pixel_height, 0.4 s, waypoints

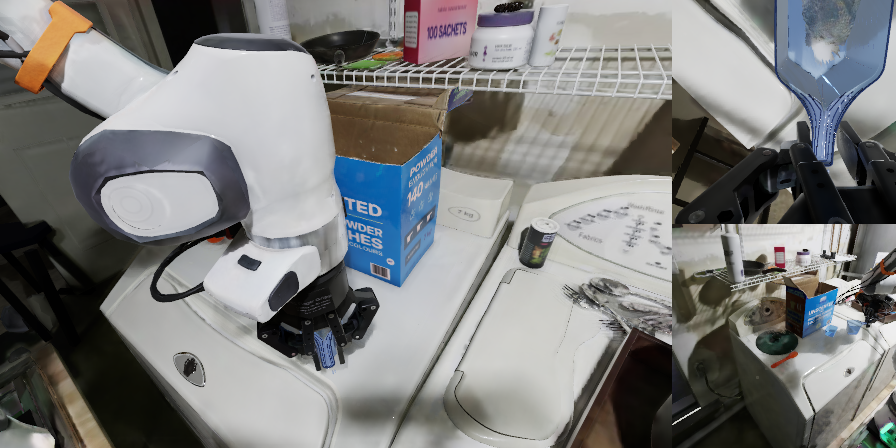R -41 363 239, 4 100 0, 98 -4 22, 21. Camera 442, -5 57 82, 100 9 0

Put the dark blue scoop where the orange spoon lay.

R402373055500491505479
